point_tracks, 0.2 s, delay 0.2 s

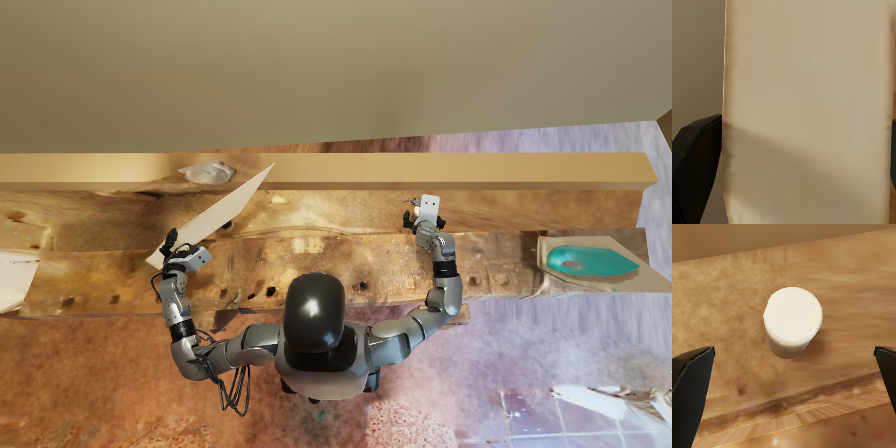R 261 -24 1068, 15 -35 93, 98 19 -8, 80. L -441 46 1007, -16 -69 71, 23 67 71, 74. Camera 1045, -1 -37 -93
0: (425.4, 230.6, 0.957)
1: (405.5, 213.0, 1.072)
2: (438.4, 219.2, 1.063)
10: (175.2, 273.1, 0.922)
11: (190.6, 250.1, 1.040)
12: (172.8, 229.3, 0.974)

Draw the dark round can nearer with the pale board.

0: (425.4, 230.6, 0.957)
1: (405.3, 212.9, 1.072)
2: (438.7, 219.2, 1.063)
10: (194.1, 260.3, 0.930)
11: (214.4, 240.8, 1.046)
12: (201.5, 221.7, 1.002)
